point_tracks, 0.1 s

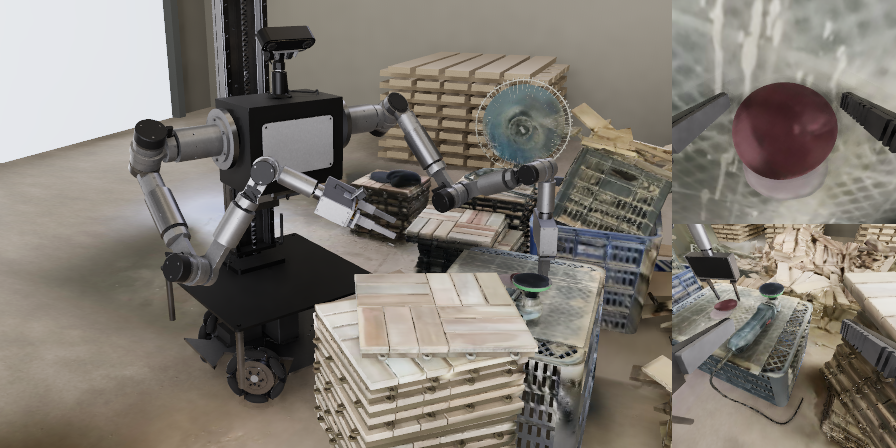R 123 5 1511, 90 43 7, -9 34 -94, 91. L 564 145 1809, 6 94 33, -17 34 -93, 91. Base. Camera 1153, 0 -94 -34
0: (342.7, 203.4, 1.502)
1: (390.2, 217.9, 1.563)
2: (389.8, 234.8, 1.459)
10: (544.4, 236.1, 1.769)
11: (545.2, 285.8, 1.758)
12: (540.1, 269.0, 1.861)
base: (0.000, 0.000, 0.000)

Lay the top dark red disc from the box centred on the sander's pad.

0: (342.6, 203.5, 1.502)
1: (390.1, 218.0, 1.564)
2: (389.7, 234.9, 1.459)
10: (544.2, 237.5, 1.771)
11: (545.0, 287.2, 1.759)
12: (540.0, 270.2, 1.863)
